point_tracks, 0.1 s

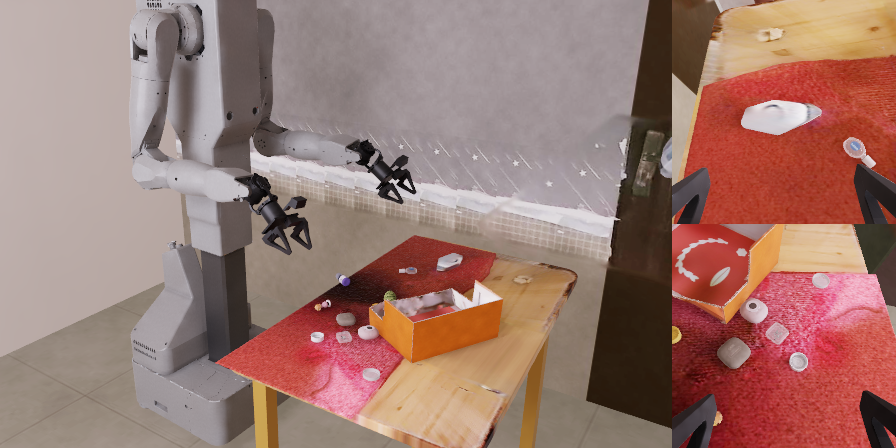R -102 65 1746, 59 76 -27, -57 15 -81, 89. L 239 -95 2173, 69 71 -15, -57 41 -71, 89. Base. Head 0 44. Camera 884, 0 -94 -34
0: (273.5, 214.3, 1.778)
1: (310.3, 244.3, 1.790)
2: (285.6, 251.7, 1.701)
10: (381.9, 171.3, 2.191)
11: (398.7, 202.1, 2.134)
12: (414.7, 190.0, 2.212)
base: (0.000, 0.000, 0.000)
head: (0.000, 0.774)

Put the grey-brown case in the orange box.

0: (273.4, 214.4, 1.778)
1: (310.4, 244.3, 1.790)
2: (285.6, 251.8, 1.701)
10: (382.0, 171.4, 2.191)
11: (398.8, 202.2, 2.134)
12: (414.8, 190.1, 2.212)
base: (0.008, 0.005, 0.000)
